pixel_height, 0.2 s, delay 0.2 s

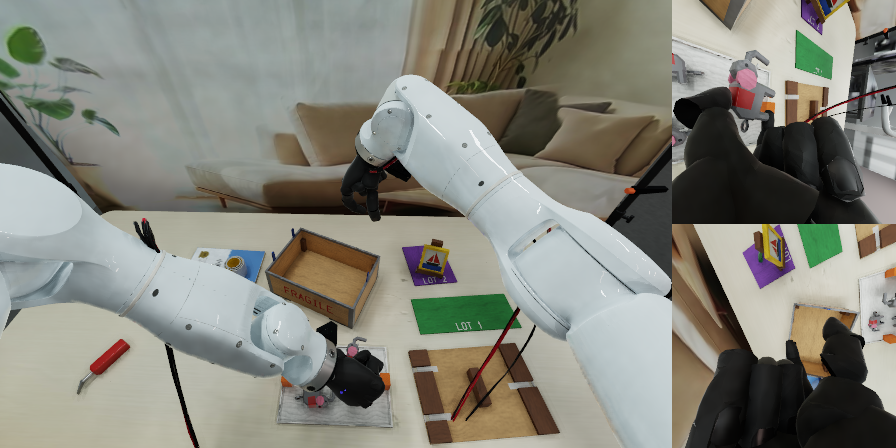R 74 444 496, 19 89 -41, 37 -45 -81, 46, tips -15 -123 199, -13 -180 195, -20 -127 109, -5 -129 101, 11 -125 93. L 42 620 234, 11 84 53, 93 11 -36, 42, tips -31 108 193, -31 161 188, -33 122 110, -15 126 104, -3 128 97. Camera 704, -1 70 72, 100 1 0

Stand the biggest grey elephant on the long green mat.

R358214267497489498501m500500500r500500500l500500500 L356345116514504514484t500500500i500500500m500500500
